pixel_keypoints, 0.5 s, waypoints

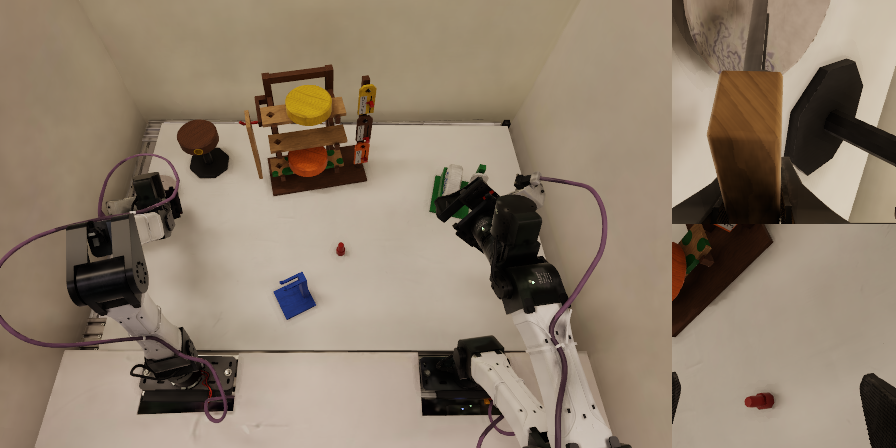R 241 -26 811, -6 -57 82, 77 50 40, 82. L -433 -72 1074, -38 -27 88, -12 -94 -33, 15. Camera 964, 1 -50 -86

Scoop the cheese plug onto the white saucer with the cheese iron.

R640536500 L339483501339463506337473497
